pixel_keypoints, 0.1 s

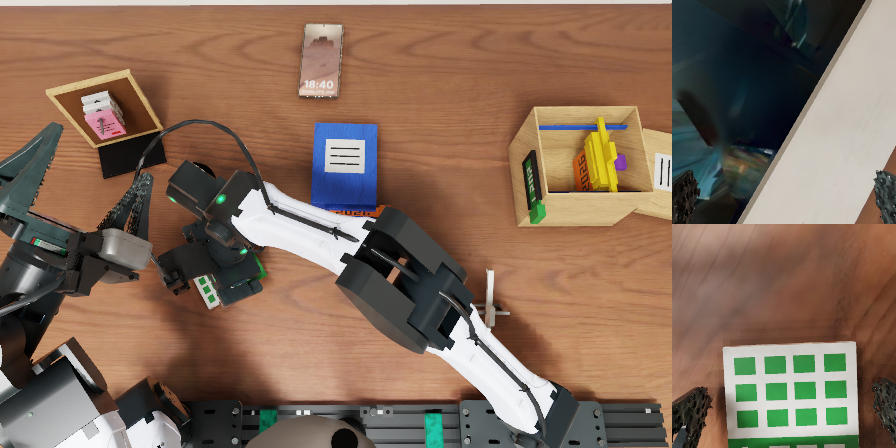R -194 86 890, -35 52 78, -52 -80 30, 93. L -209 -53 497, 44 -89 13, 51 37 78, 90. Camera 883, 0 -34 -94

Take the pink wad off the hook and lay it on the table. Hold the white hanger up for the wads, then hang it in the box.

R394524498396626497361535499 L197592500316450504207363497
